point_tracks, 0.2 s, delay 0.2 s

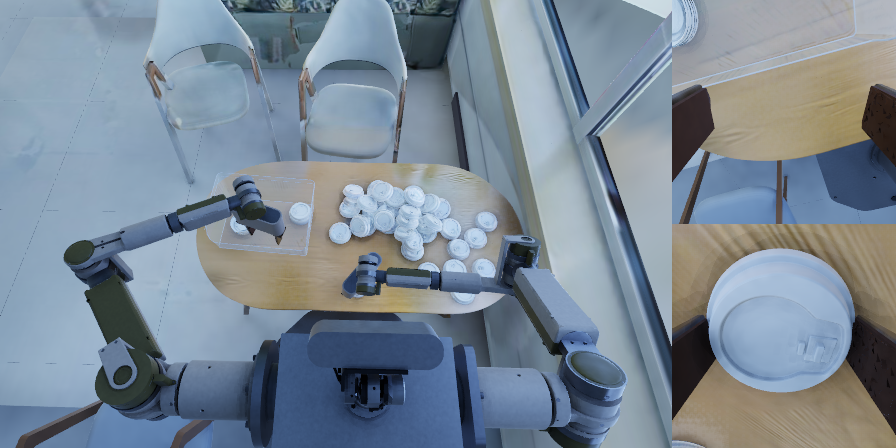R 72 204 1281, -4 36 93, -66 69 -30, 74. L -219 34 1181, 1 43 90, 94 31 -16, 84. Camera 1268, -1 -43 -90
0: (360.9, 276.1, 1.169)
1: (366.0, 274.0, 1.295)
2: (348.2, 294.5, 1.268)
10: (258.2, 217.7, 1.073)
11: (280.9, 240.3, 1.172)
12: (250.7, 229.7, 1.189)

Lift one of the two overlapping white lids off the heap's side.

0: (360.8, 276.0, 1.170)
1: (366.8, 272.9, 1.297)
2: (347.2, 295.6, 1.267)
